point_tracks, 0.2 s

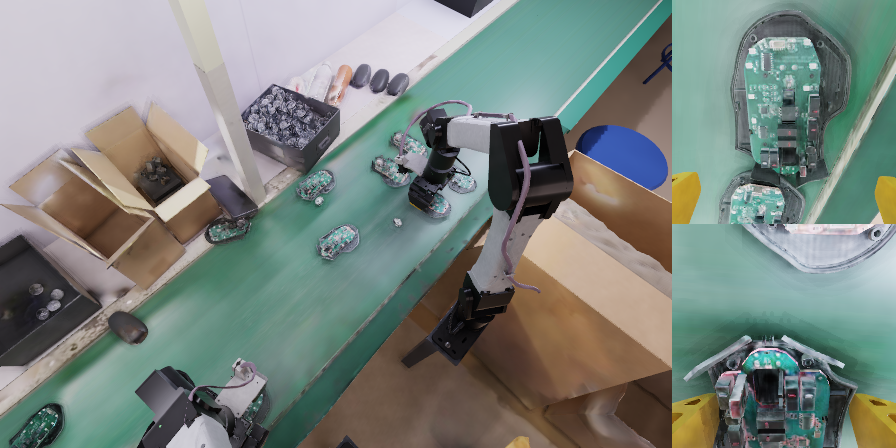R 239 -78 936, -2 48 88, 63 -68 38, 65. L -193 370 654, 1 48 88, 88 42 -23, 90. Camera 811, 0 -47 -88
0: (438.7, 166.4, 0.830)
1: (417.5, 205.0, 0.920)
2: (434.6, 184.2, 0.952)
10: (211.4, 425.4, 0.549)
11: (256.4, 440.7, 0.641)
12: (208.4, 408.0, 0.667)

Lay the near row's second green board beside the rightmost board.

0: (440.8, 168.2, 0.843)
1: (420.8, 206.0, 0.932)
2: (437.4, 187.0, 0.962)
10: (211.5, 425.4, 0.549)
11: (256.2, 440.6, 0.641)
12: (208.6, 408.1, 0.667)
